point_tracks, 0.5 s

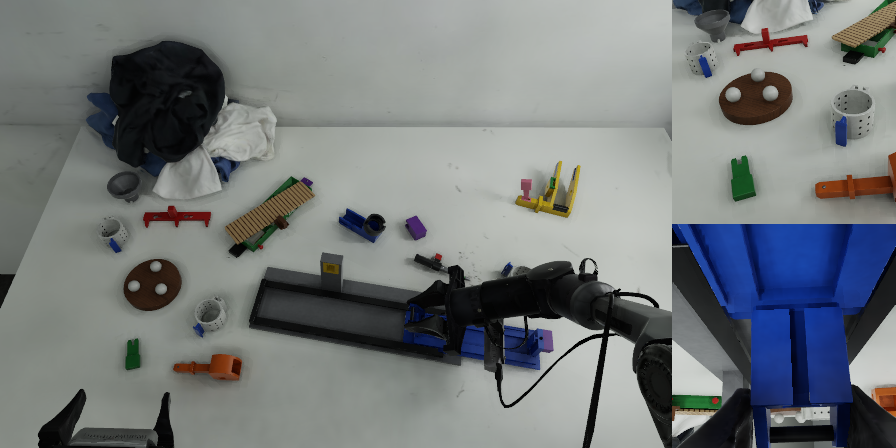R 131 150 766, -75 26 60, -18 80 -57, 34. L -275 232 608, -4 -58 81, 99 8 11, 100. Camera 774, 0 -57 -82
0: (485.3, 304.3, 0.694)
1: (417.2, 301.2, 0.782)
2: (414.6, 331.5, 0.751)
10: (87.9, 501.4, 0.511)
11: (171.7, 404.8, 0.614)
12: (75.1, 401.0, 0.601)

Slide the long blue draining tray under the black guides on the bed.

0: (474.6, 302.5, 0.696)
1: (407.9, 299.8, 0.784)
2: (404.6, 329.0, 0.753)
